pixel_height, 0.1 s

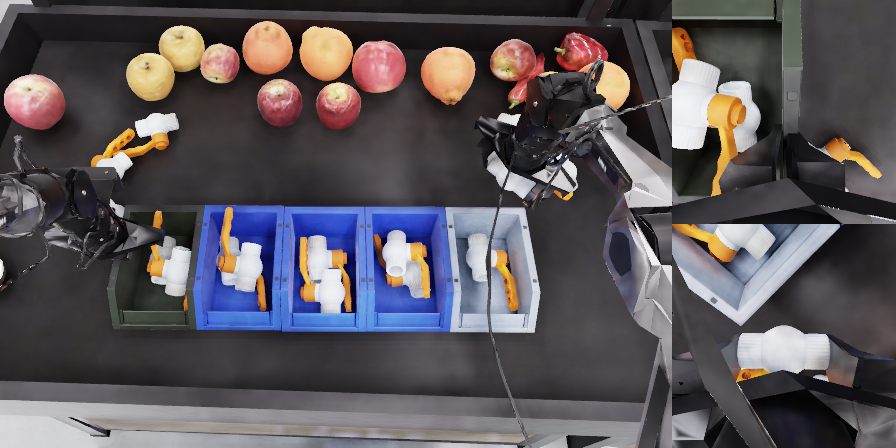R 266 727 477, 5 99 15, -71 -7 70, 70. L -308 775 373, 1 99 15, -100 1 0, 2. Camera 845, 1 88 48, 100 -1 0

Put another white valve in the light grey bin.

R495212128495550513484 L123249072502500501498
